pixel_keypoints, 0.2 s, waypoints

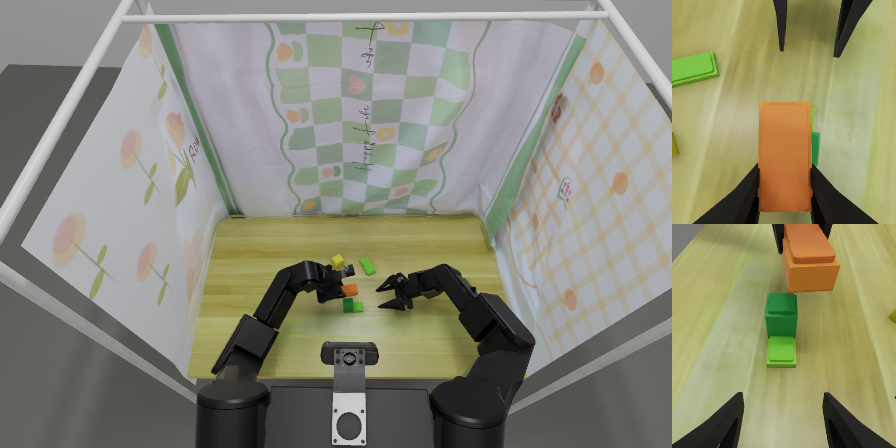R 142 234 1275, -85 34 39, -8 -83 56, 52. L 16 207 1242, 56 39 73, 18 80 -57, 29. Camera 1249, -2 -56 -83

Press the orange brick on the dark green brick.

R579594500546628498543593502 L483585501507612503505594498
